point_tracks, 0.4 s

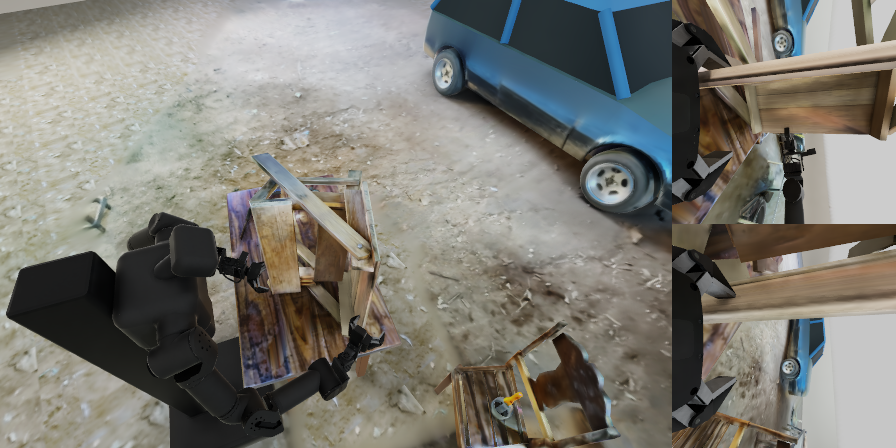R 149 397 1289, 57 -46 68, 81 45 -37, 107. L -262 243 1393, 96 29 4, -20 75 -63, 107. Camera 1431, 0 -65 -76
0: (357.2, 343.8, 1.207)
1: (359.7, 313.7, 1.312)
2: (386.4, 331.6, 1.265)
10: (249.3, 272.1, 1.389)
11: (271.1, 292.7, 1.354)
12: (280.4, 267.6, 1.433)

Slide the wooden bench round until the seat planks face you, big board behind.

0: (366.9, 338.5, 1.218)
1: (369.6, 309.2, 1.322)
2: (395.8, 327.1, 1.274)
10: (250.1, 280.8, 1.360)
11: (273.1, 301.4, 1.326)
12: (281.6, 275.4, 1.407)
